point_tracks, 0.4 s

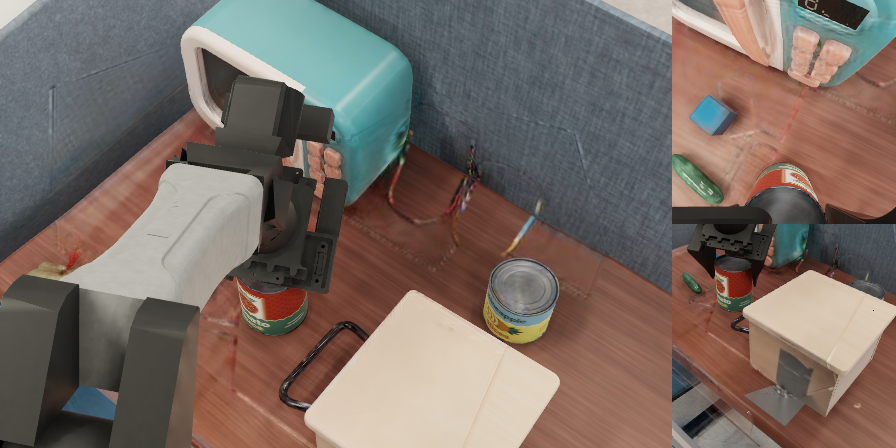R -61 52 912, 9 14 99, 98 16 -11, 74. Camera 849, 0 -55 -84
0: (247.3, 268.4, 0.794)
1: (221.7, 271.7, 0.917)
2: (319.7, 288.7, 0.907)

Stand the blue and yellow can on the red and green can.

0: (244.9, 254.0, 0.774)
1: (219.2, 260.2, 0.897)
2: (319.0, 277.5, 0.887)
